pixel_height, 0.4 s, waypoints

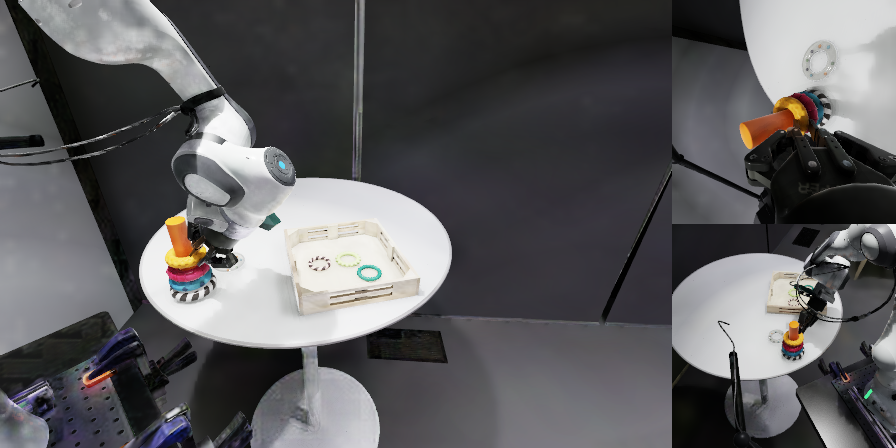R -306 420 611, -64 71 31, 63 71 -33, 23. Camera 530, 0 49 87, 100 1 0

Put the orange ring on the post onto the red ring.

R199258107502500498477
